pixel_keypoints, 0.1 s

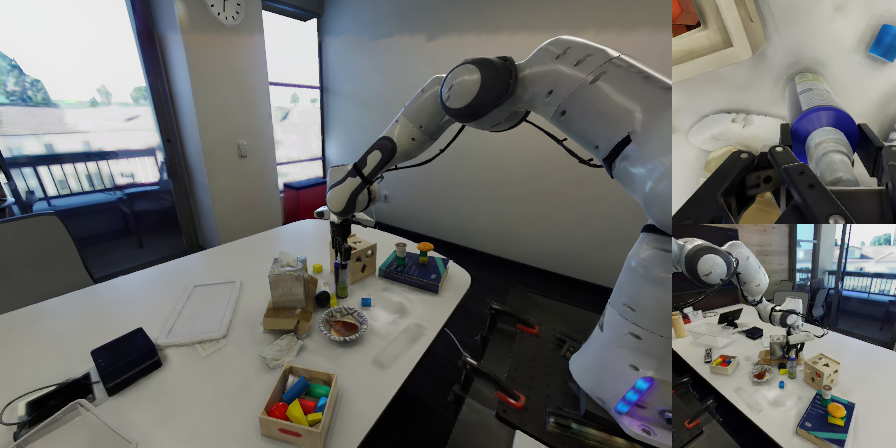R 18 139 964, 2 93 36, 33 33 -88, 49. Camera 617, -2 -93 -36

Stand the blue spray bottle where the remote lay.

R509499475507545459511550495
